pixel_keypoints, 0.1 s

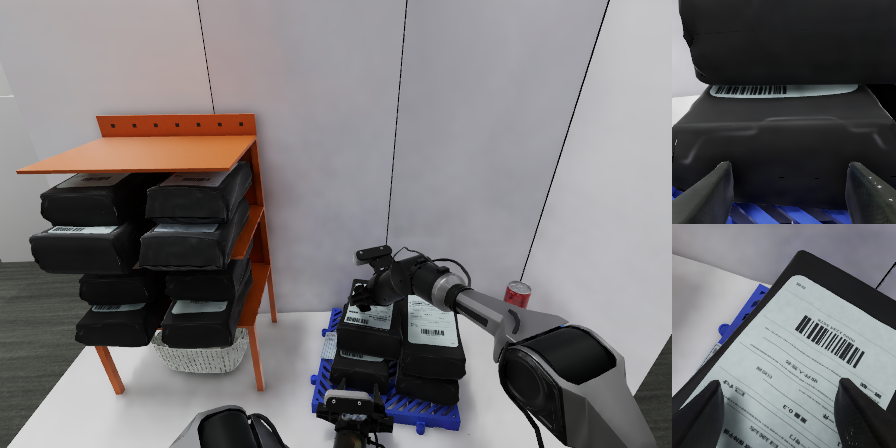R 77 165 772, -24 37 90, 93 -19 33, 55. L 48 341 710, 19 -32 93, 98 10 -17, 58. Camera 683, -1 -89 -45

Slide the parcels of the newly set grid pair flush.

R553611520520632519547620515 L514823500543751500504740501
